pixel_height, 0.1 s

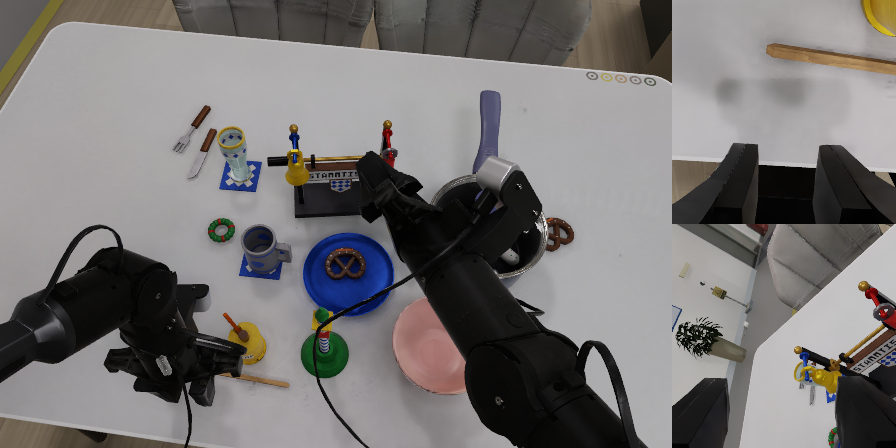R 52 405 275, -36 24 90, 55 84 -1, 50. L -182 644 125, 5 97 -25, 100 -6 -5, 26. Camera 698, 0 87 50, 100 0 0

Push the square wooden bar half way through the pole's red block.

R390185293500500500499 L189390054497478497501
